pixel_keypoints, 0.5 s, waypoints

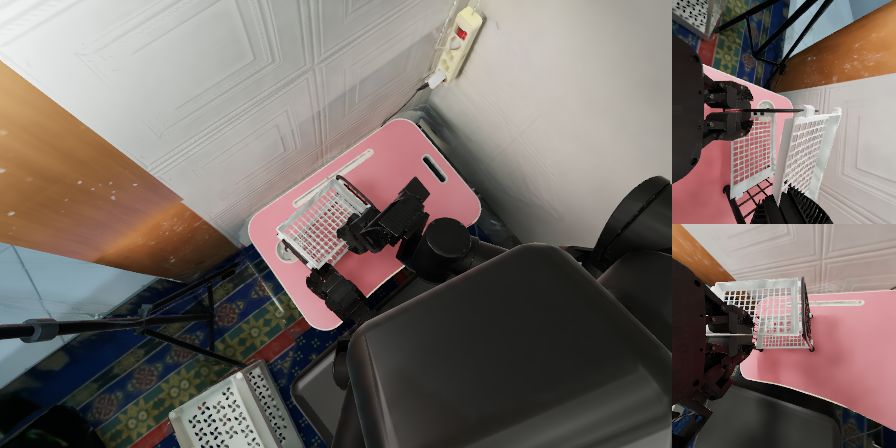R 28 37 953, -35 18 92, 66 75 10, 2. L -50 129 1042, -54 -37 75, 69 -71 16, 5. Camera 1153, -1 -23 -97

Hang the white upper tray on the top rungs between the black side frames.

R535509509512517509516524508 L506610500483571500478578501
